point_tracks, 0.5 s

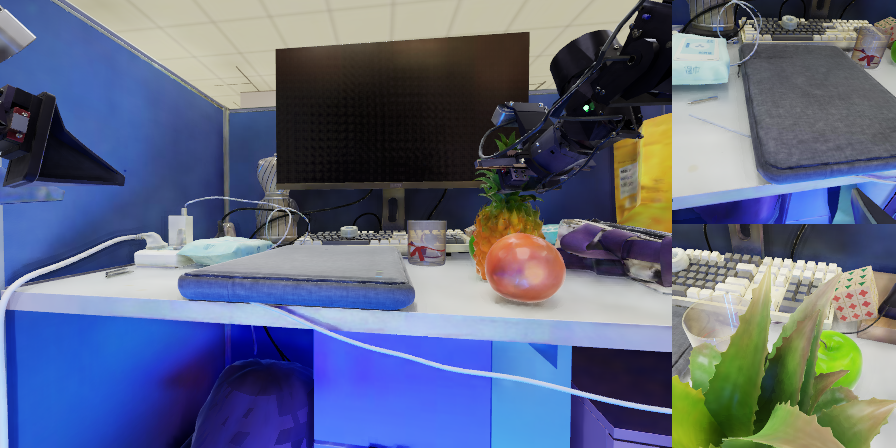R 264 -55 490, -12 33 94, 99 1 13, 20. L -229 -35 271, 41 19 89, 91 -11 -39, 88. Camera 99, 0 -100 -2
0: (563.6, 146.9, 0.377)
1: (490.5, 188.9, 0.487)
2: (513.5, 189.5, 0.492)
10: (-186.0, 116.0, 0.164)
11: (114.8, 173.9, 0.250)
12: (42.7, 194.1, 0.292)

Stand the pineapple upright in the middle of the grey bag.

0: (534.9, 141.8, 0.385)
1: (467.9, 183.3, 0.494)
2: (487.0, 183.8, 0.500)
10: (-186.0, 115.7, 0.164)
11: (114.8, 173.6, 0.250)
12: (42.8, 193.8, 0.292)
